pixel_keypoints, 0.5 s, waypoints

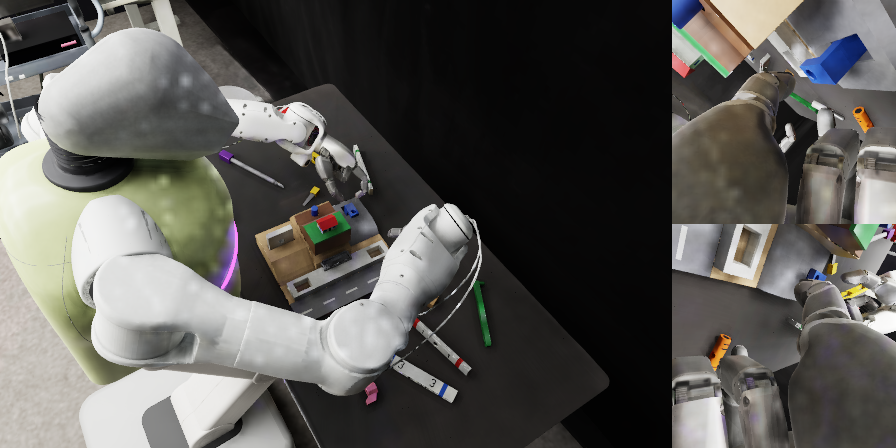R 160 27 1115, -53 28 80, -82 6 -57, 67, tips -49 -54 204, -47 -131 202, -20 -74 103, 1 -77 96, 20 -84 87. L 33 -70 1226, 17 98 14, 92 -20 32, 33, tips -46 72 200, -44 113 200, -20 74 102, 0 76 96, 18 82 86. Camera 1023, 0 -60 -80

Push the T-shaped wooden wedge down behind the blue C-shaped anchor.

R595520514595554507566580513t500500500i500501500 L505388500523456501502463499t500501500i500499500
